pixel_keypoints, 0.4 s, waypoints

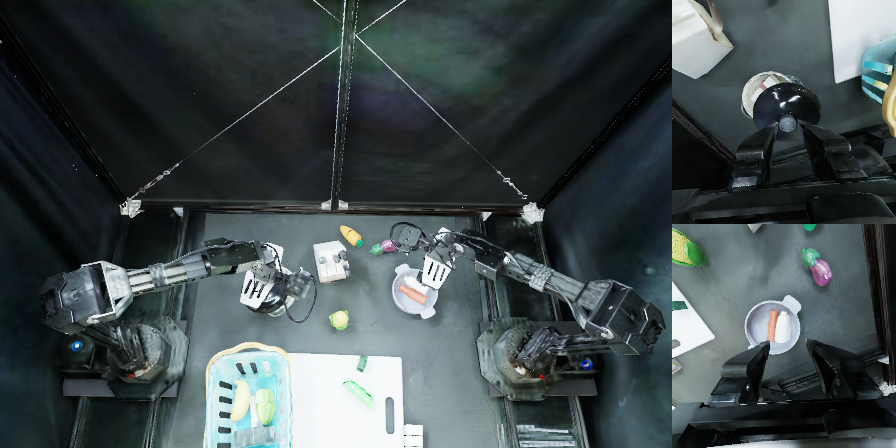R 226 119 1164, -22 37 90, 41 -81 43, 54. L -176 156 1125, -3 44 90, -33 84 -43, 26. Camera 1210, 4 -45 -89

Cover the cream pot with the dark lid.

R609549500583591498593550501 L422564516425599517429582511
